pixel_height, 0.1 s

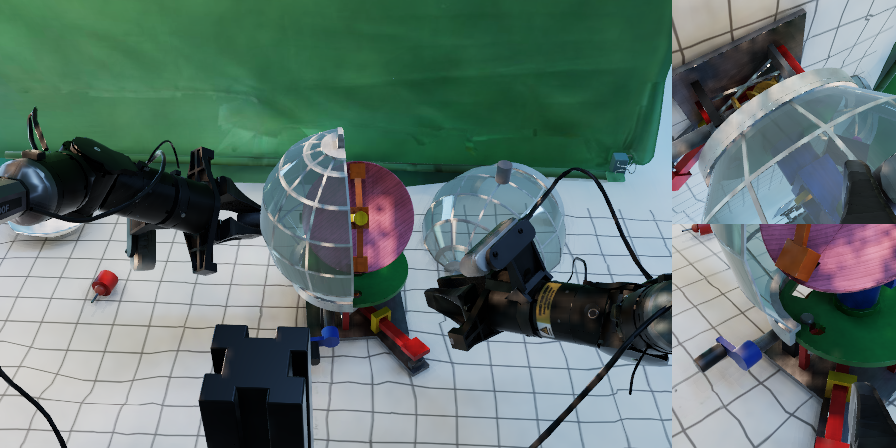R 119 588 582, -68 42 60, 66 0 75, 17. L -104 567 679, 64 62 44, -8 -52 85, 20. Camera 718, 0 64 77, 100 0 0

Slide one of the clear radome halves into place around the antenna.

R444292130500500500501 L253225147500500501480
